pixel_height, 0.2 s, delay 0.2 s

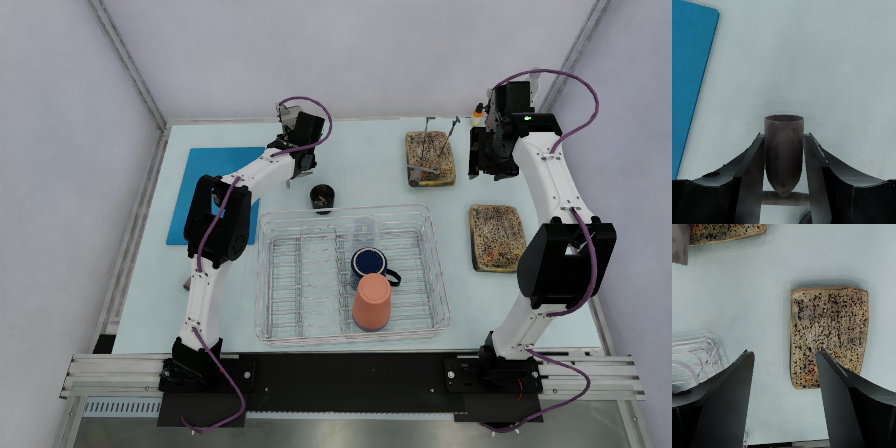R 316 765 582, 4 88 48, 100 0 -9, 49. L -132 881 722, -22 64 73, 96 2 27, 29. Camera 952, -2 86 51, 100 3 0

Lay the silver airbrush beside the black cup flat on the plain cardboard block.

R484173186500500500501 L339158128501541499485
